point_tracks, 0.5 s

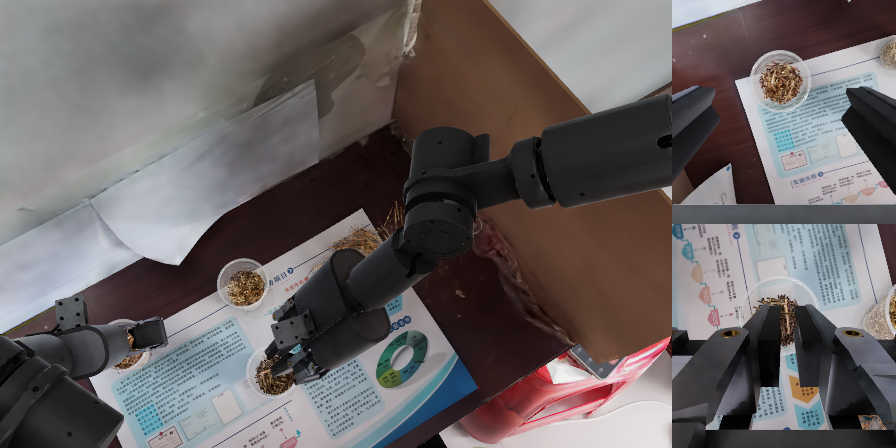R -65 159 875, -44 45 77, -33 -89 33, 9. L -259 136 834, -7 10 99, 97 -23 9, 76. Camera 972, 0 -34 -94
0: (325.1, 322.7, 0.782)
1: (285.1, 369.6, 0.871)
2: (277.7, 346.7, 0.880)
10: (76.9, 353.3, 0.715)
11: (148.7, 334.4, 0.838)
12: (63.9, 355.7, 0.830)

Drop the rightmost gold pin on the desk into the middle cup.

0: (324.4, 333.7, 0.799)
1: (285.5, 378.5, 0.888)
2: (278.4, 356.4, 0.897)
10: (77.0, 353.2, 0.715)
11: (149.5, 334.2, 0.839)
12: (63.2, 355.8, 0.830)
